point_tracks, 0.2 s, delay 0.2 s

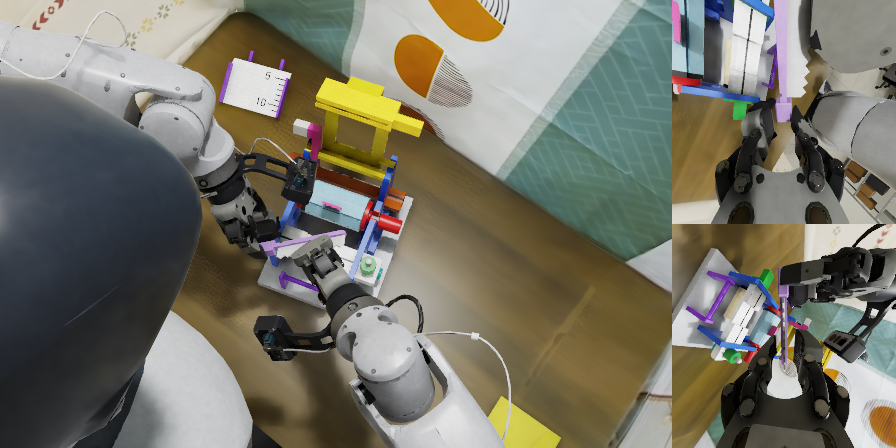R -34 41 932, -41 -51 76, -33 -69 -65, 24. L -111 33 972, 34 68 65, -7 71 -70, 19. Camera 1105, 0 -33 -94
0: (348.2, 304.4, 0.841)
1: (317.3, 263.2, 0.946)
2: (306.3, 242.8, 0.918)
10: (224.2, 187.7, 0.894)
11: (258.6, 256.2, 0.958)
12: (262.7, 236.6, 0.986)

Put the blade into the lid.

0: (339.8, 296.9, 0.855)
1: (310.8, 256.8, 0.960)
2: (300.0, 236.7, 0.932)
10: (224.3, 187.9, 0.894)
11: (260.0, 251.6, 0.964)
12: (262.1, 241.7, 0.978)
